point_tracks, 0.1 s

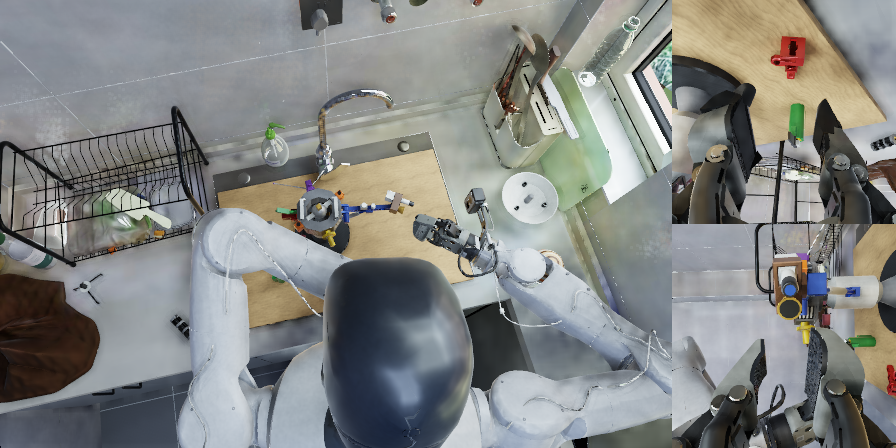R 188 -7 1076, -87 -45 18, 2 35 94, 28. L 17 173 1129, -26 11 96, -43 88 -22, 37. Camera 1243, -1 -32 -95
0: (467.1, 245.3, 1.054)
1: (420.1, 217.3, 1.054)
2: (417.0, 224.7, 1.099)
10: (358.7, 298.7, 1.014)
11: (338.0, 307.3, 1.122)
12: (348.2, 285.6, 1.135)

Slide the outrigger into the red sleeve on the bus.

0: (467.0, 245.3, 1.054)
1: (420.0, 217.2, 1.054)
2: (416.9, 224.6, 1.099)
10: (357.1, 297.8, 1.041)
11: (335.4, 307.6, 1.148)
12: (346.0, 286.7, 1.163)
